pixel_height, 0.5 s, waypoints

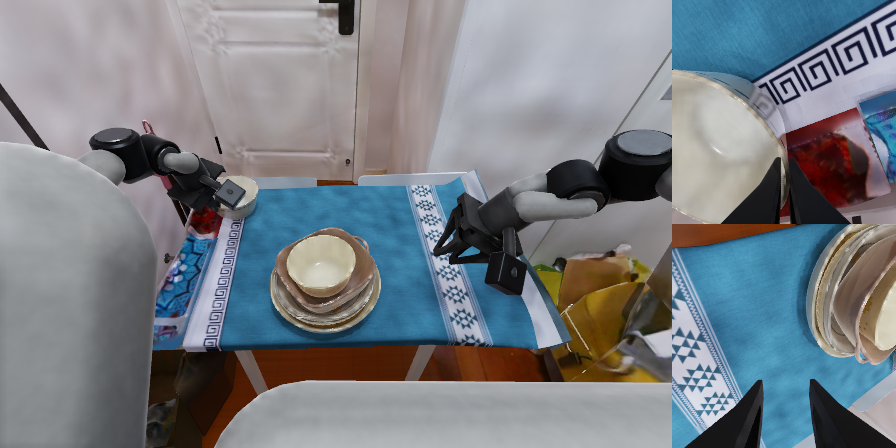R 176 412 330, -49 87 8, -86 -50 12, 29. L -262 492 525, 10 97 20, -47 23 -85, 5. Base. Camera 547, 0 72 69, 100 0 0

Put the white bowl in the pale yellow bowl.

R447254135500500500501 L212196084501500499495 B500500500
